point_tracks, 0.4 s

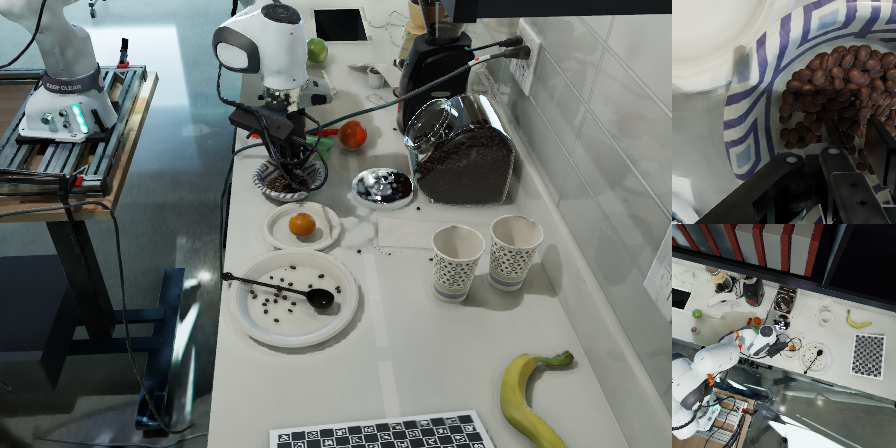R -97 -105 1317, 0 76 65, -82 -37 44, 20. Camera 808, 0 -77 -64
0: (287.0, 124.0, 1.240)
1: (297.4, 177.0, 1.308)
2: (282.2, 170.6, 1.326)

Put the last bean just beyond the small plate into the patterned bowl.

0: (290.3, 115.1, 1.215)
1: (300.6, 169.6, 1.284)
2: (285.3, 163.2, 1.301)
